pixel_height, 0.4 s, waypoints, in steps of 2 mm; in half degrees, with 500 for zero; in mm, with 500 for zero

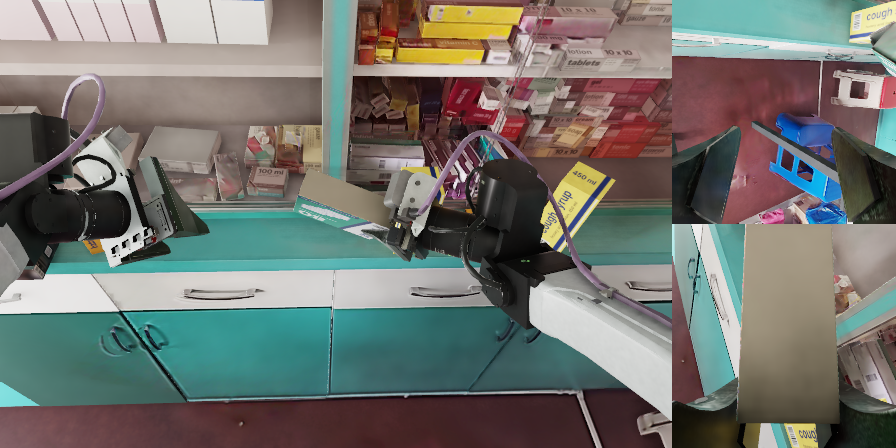R 68 476 395, -88 20 44, 31 -46 83, 35. L -202 479 360, 43 66 61, 82 -57 3, 75. Camera 1591, 2 78 63, 100 -3 0

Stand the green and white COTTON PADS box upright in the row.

R377243564537490496495 L199243560475508468499
